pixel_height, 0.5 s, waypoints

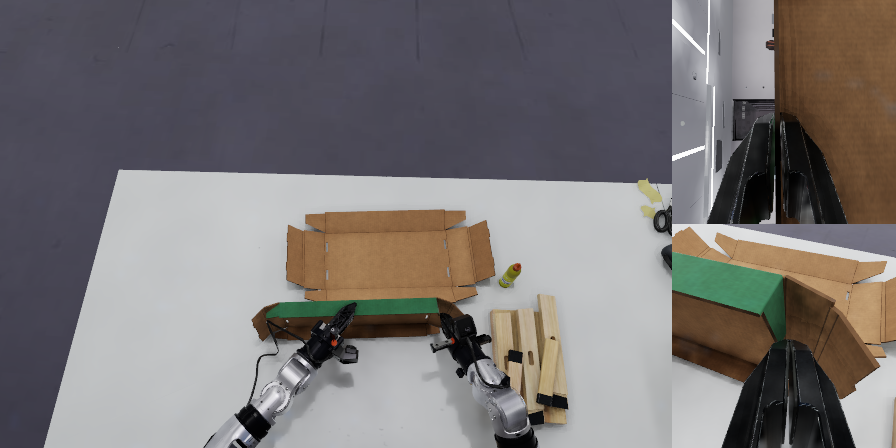R 201 1005 289, -30 46 83, 95 3 32, 0. L 16 982 303, 63 2 77, 1 100 -4, 3. Camera 1137, -2 89 45, 100 2 0

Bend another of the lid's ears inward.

R447340058482475492500 L352309147496499501497
